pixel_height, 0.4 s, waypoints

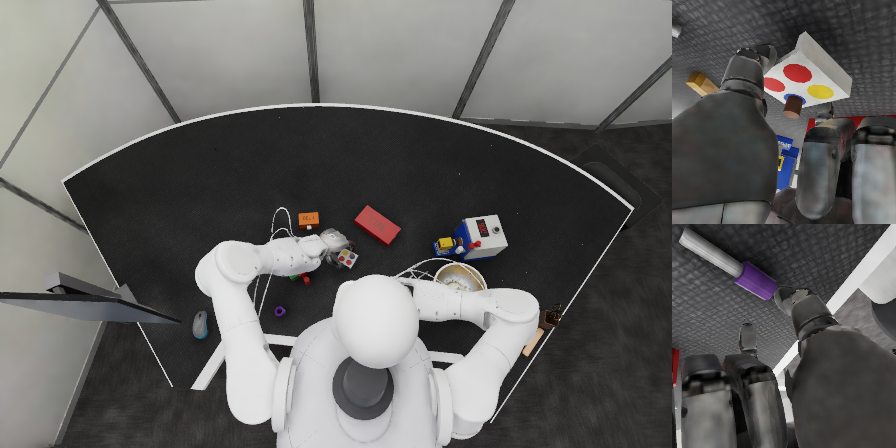R 49 1234 216, -9 99 -4, 88 6 -47, 35, tips -53 -75 197, -50 -118 197, -28 -79 95, -8 -80 88, 11 -86 81. L 29 1254 404, 23 97 -13, 47 1 88, 52, tips -54 69 193, -55 135 194, -26 85 90, -5 87 85, 13 92 75. Camera 1293, 0 92 40, 100 0 0

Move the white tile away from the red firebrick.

R351308059500500500501t500500500i500500500m500500500 L334242032500444500490i500500500
